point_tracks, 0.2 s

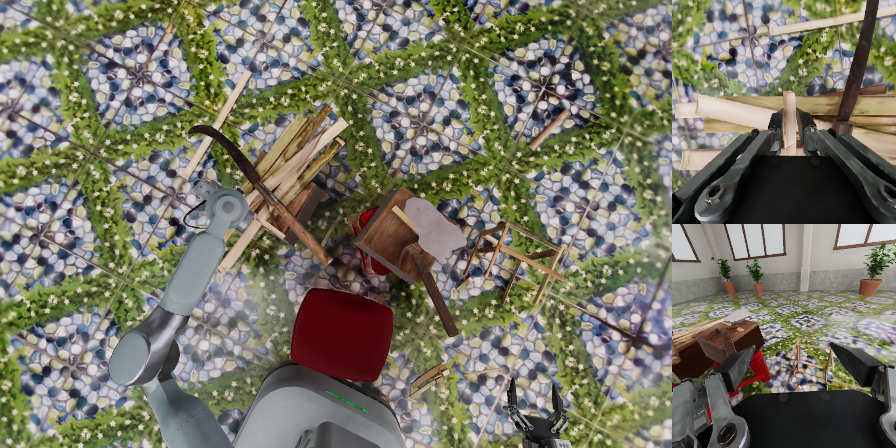R 491 390 757, 14 -93 34, 99 15 0, 101. L -335 -79 988, -28 -15 95, 60 -80 5, 17. Camera 1317, 1 -6 -100
0: (537.5, 437.0, 0.717)
1: (509.2, 377.1, 0.757)
2: (557.5, 384.2, 0.757)
10: (231.0, 202.5, 0.874)
11: (236.1, 195.1, 0.989)
12: (229.1, 204.1, 0.987)

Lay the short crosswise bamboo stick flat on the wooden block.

10: (233.4, 202.9, 0.868)
11: (237.8, 197.3, 0.983)
12: (233.4, 202.6, 0.981)
